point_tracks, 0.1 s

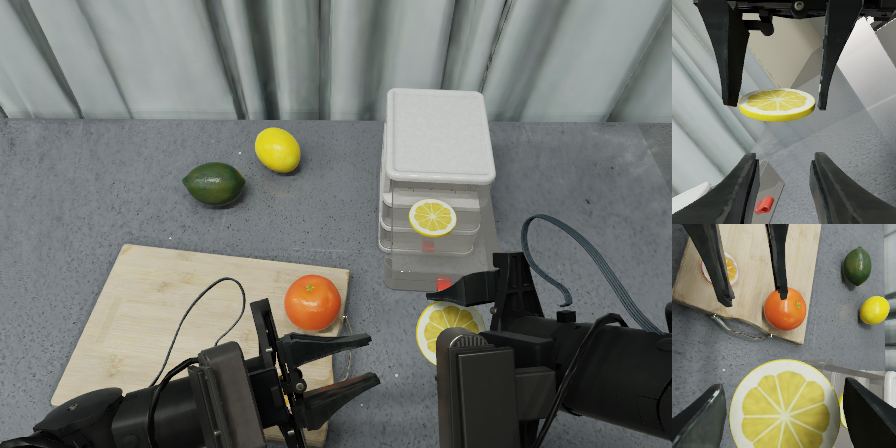R 91 92 459, -51 2 86, -7 -100 -2, 57. L 20 116 474, 96 -26 13, 26 97 0, 24. Camera 653, 0 -62 -78
0: (578.0, 365.8, 0.356)
1: (451.2, 383.6, 0.460)
2: (445.1, 289.6, 0.458)
10: (219.4, 404.8, 0.458)
11: (367.2, 387.5, 0.474)
12: (353.4, 336.3, 0.474)

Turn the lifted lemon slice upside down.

0: (570.1, 360.7, 0.359)
1: (443.2, 377.5, 0.462)
2: (438.6, 289.0, 0.461)
10: (215.7, 402.6, 0.453)
11: (364.6, 381.1, 0.469)
12: (349.6, 330.5, 0.469)
